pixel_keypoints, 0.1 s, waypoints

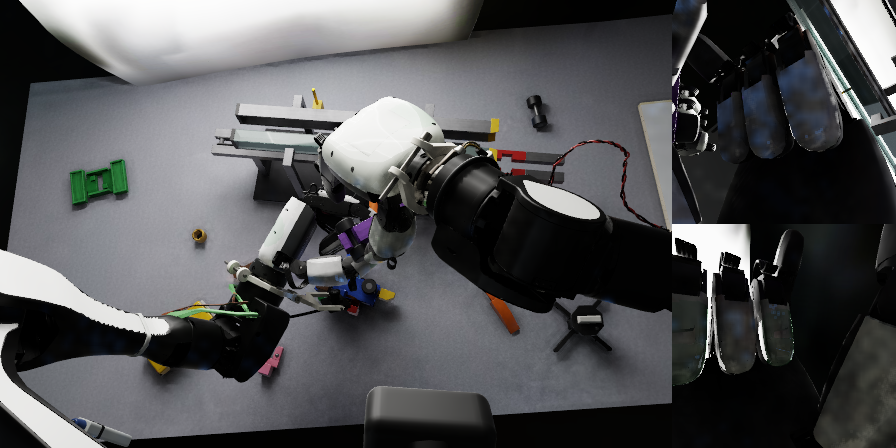R 24 -5 599, -62 59 51, 50 80 -33, 58, tips 46 115 71, 50 33 78, 23 76 8, 36 74 -7, 49 74 -22. L 54 15 684, 81 -15 -57, 2 -96 28, 10, tips 27 -97 61, 26 -60 64, 13 -81 3, 28 -79 -10, 44 -78 -23. Camera 852, -11 -29 -95

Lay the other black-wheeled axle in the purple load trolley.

R639353498528409499565509498t500499500i500502500 L468538501545507498545531502t500500500r500500500
